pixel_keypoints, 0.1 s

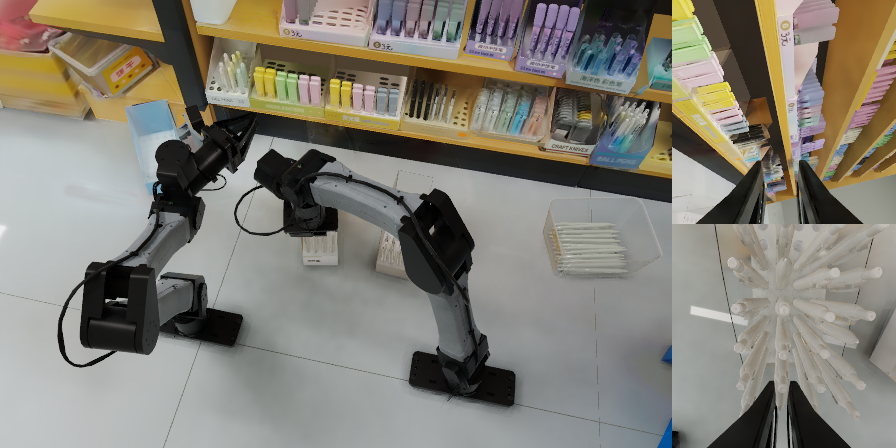R -45 13 1142, 4 34 94, 100 -4 -3, 10. L -165 -195 1086, 64 -70 31, 4 -37 -93, 23. Camera 1100, 0 -54 -84

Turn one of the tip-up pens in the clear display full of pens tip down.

R473477500474510500483509500 L371411500414339497416359502
